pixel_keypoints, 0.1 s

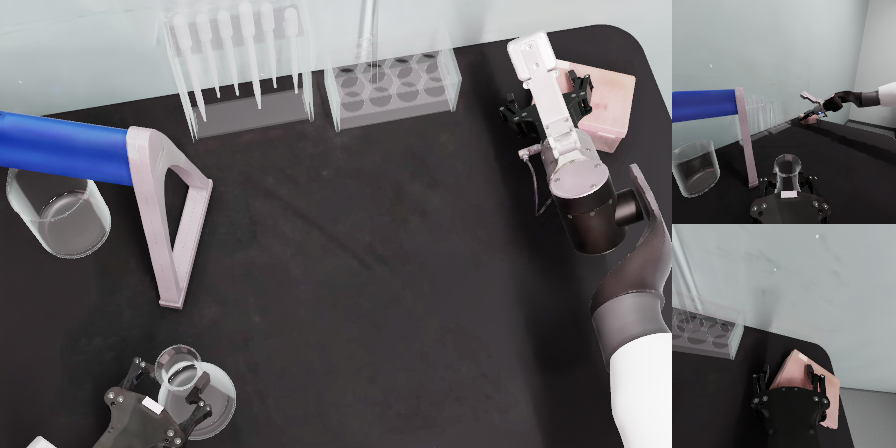R 255 -161 1112, 1 -58 81, 91 -33 -25, 71. L -153 151 894, 54 -71 46, 84 49 -22, 36. Camera 1002, 0 -41 -91

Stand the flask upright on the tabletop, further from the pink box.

R726381501672328502743288502 L267869500354735505338719496
